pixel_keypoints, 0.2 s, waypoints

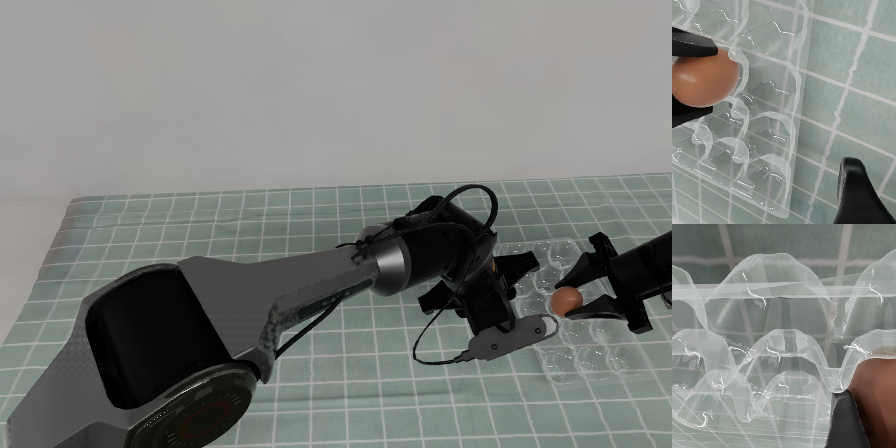R 343 112 612, -55 51 66, 0 79 -61, 42. L 202 102 563, 44 39 81, -87 43 26, 23. Camera 581, -4 -67 -74

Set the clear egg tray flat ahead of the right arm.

R815564502723593499736645503 L633573500632623501666603499
